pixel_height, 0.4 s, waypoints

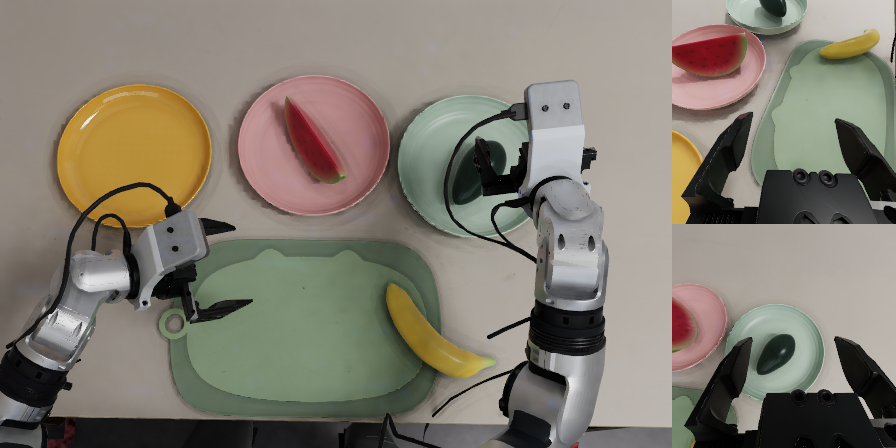R 202 781 339, -8 61 79, 99 -2 12, 82. L -115 846 210, 81 54 23, 25 3 -97, 82. Camera 932, 0 96 29, 100 0 0

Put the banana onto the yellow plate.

R566154159504511502501 L320292088497548515500
